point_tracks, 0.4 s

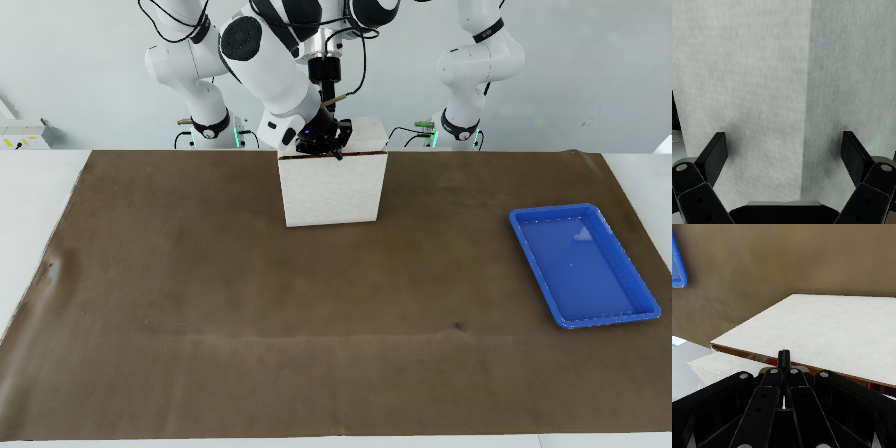R 5 -152 856, 42 34 84, -90 26 35, 0. L -18 -215 932, 6 99 16, -10 -15 98, 88. Camera 876, 2 -58 -82
0: (312.1, 122.8, 0.755)
1: (342.6, 152.2, 0.852)
2: (334.0, 155.2, 0.859)
10: (325.1, 79.4, 0.913)
11: (326.6, 134.2, 0.985)
12: (330.1, 130.9, 0.880)

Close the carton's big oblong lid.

0: (312.8, 124.1, 0.754)
1: (343.4, 153.5, 0.851)
2: (335.0, 156.6, 0.858)
10: (327.0, 90.4, 0.935)
11: (328.9, 142.9, 1.009)
12: (332.7, 141.4, 0.904)
